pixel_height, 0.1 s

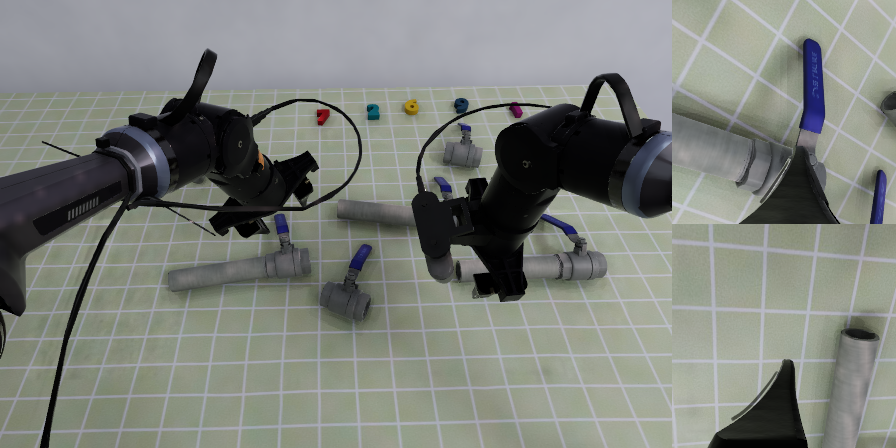R 161 454 293, -2 99 15, -10 -15 98, 69. L -86 448 377, 14 93 35, 82 -31 48, 55. Camera 551, -2 78 62, 100 2 0

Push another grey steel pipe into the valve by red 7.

R440270096504520497495 L243178106503532522501
